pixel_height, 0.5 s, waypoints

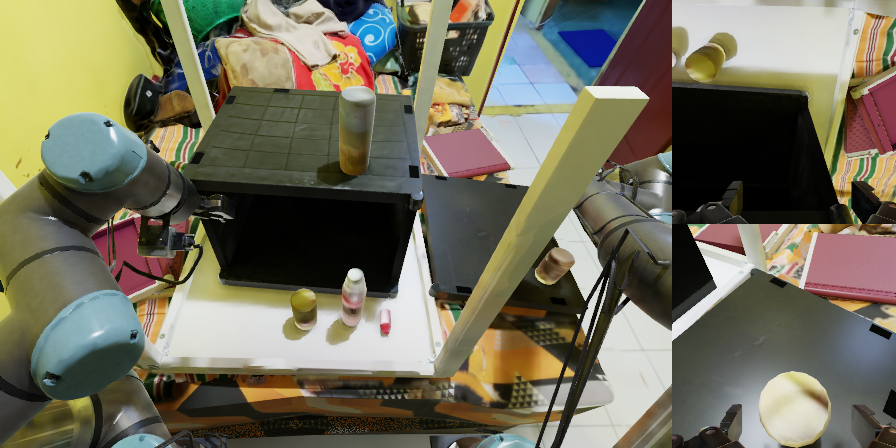R 597 741 658, -35 84 42, 86 11 50, 88. L -243 493 404, -4 88 47, -100 -5 0, 88. Camera 907, 1 79 62, 100 -1 0

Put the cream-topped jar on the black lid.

R537205147500500500460
